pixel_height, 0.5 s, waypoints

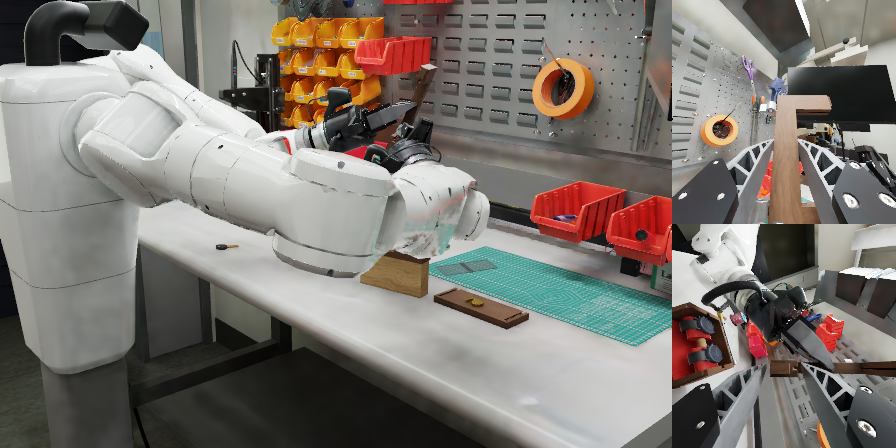R 106 215 1232, -18 -15 97, 36 -93 -8, 42. L 133 157 1272, 88 -39 -27, -30 -1 -95, 27. Camera 471, 0 28 96, 100 0 0

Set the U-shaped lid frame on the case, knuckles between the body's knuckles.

R397144258500500500496 L412108315500500500473
